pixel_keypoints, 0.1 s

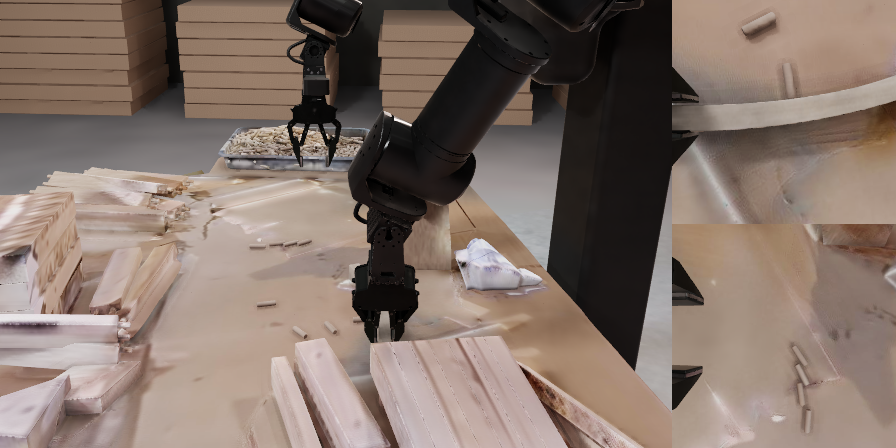R -44 -126 1483, 0 98 19, -100 2 -6, 45. L 69 161 1059, 1 81 58, 100 1 -4, 19. Camera 580, 0 -93 -38

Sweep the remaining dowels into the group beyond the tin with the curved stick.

R478317500495407500460407500 L525571499531667500517667499
